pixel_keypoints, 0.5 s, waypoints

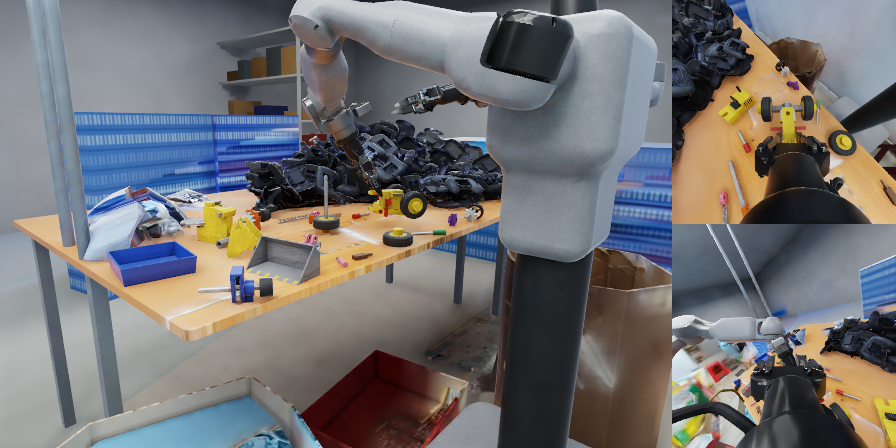R 165 -310 1164, -95 29 -10, -6 16 99, 45. L 119 -87 1214, 50 79 35, 26 25 -93, 27. Camera 295, 0 -97 -23

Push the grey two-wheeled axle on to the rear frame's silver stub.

R602311500564319496559336503 L521410508542464517539462496
